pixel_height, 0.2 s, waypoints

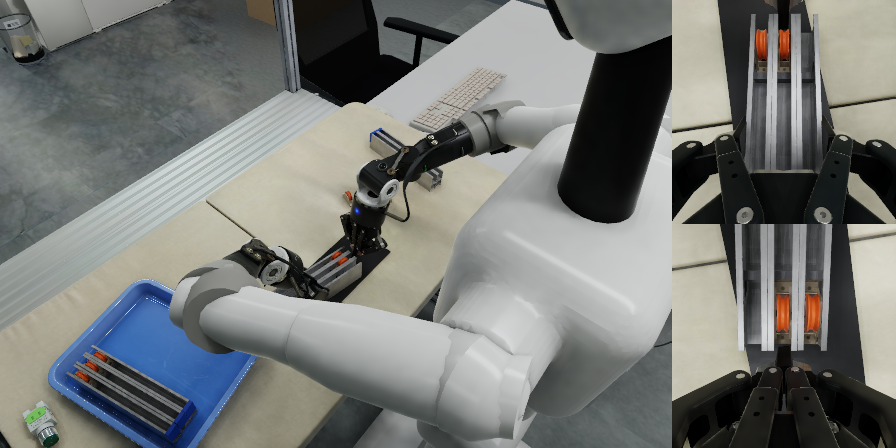R 43 841 652, -17 98 -14, -64 0 77, 1. L -49 838 576, 42 84 34, 63 0 -77, 64. Camera 881, 0 75 66, 100 0 0

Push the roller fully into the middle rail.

R362244049501500500527 L314283043500500500459
